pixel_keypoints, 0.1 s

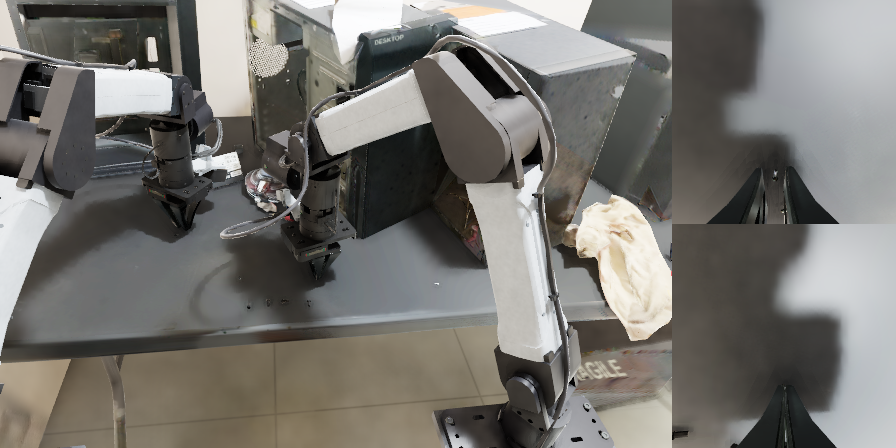R -32 76 776, -6 79 61, 88 -25 40, 2. L -276 -5 853, -8 79 61, 89 33 -32, 14. Camera 553, 7 -79 -62

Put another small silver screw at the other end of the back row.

R483482503472574500490565506 L340411500355500502342493499
